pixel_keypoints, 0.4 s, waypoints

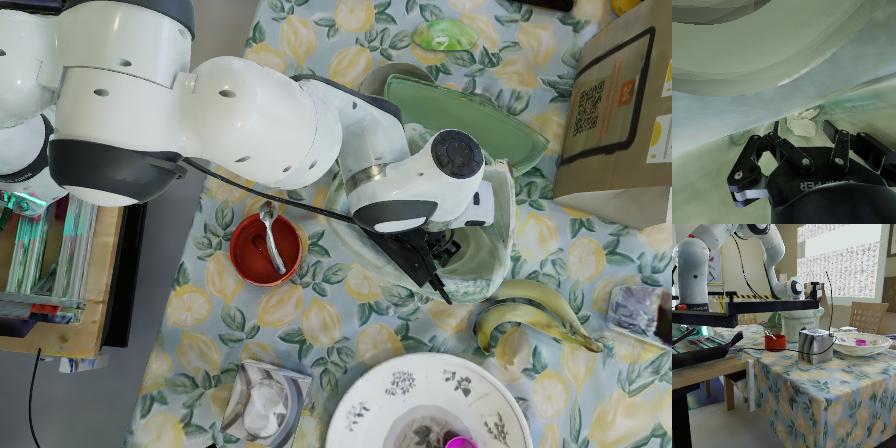R 130 29 1221, -6 34 94, -69 -69 21, 79. Camera 1265, 0 -14 -99

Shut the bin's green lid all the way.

R607428359615507372569445373
